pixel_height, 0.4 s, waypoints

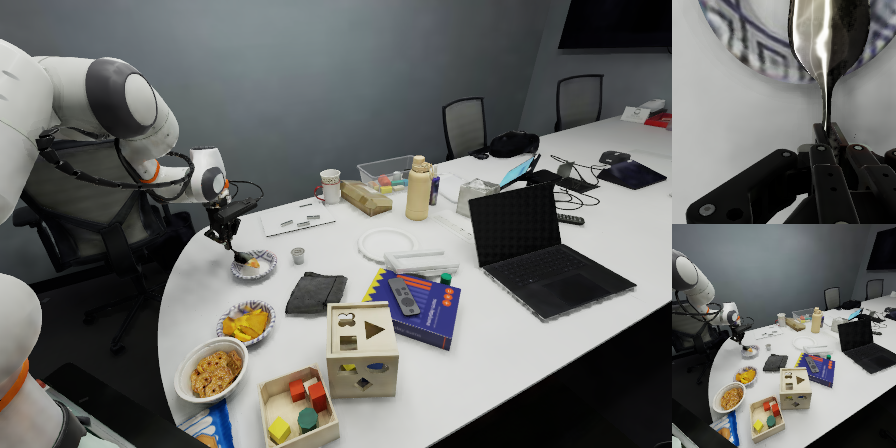R -401 573 842, -3 100 0, -57 -2 -82, 7. Camera 646, -3 51 86, 100 5 0

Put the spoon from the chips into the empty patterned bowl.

R234249055498501495493
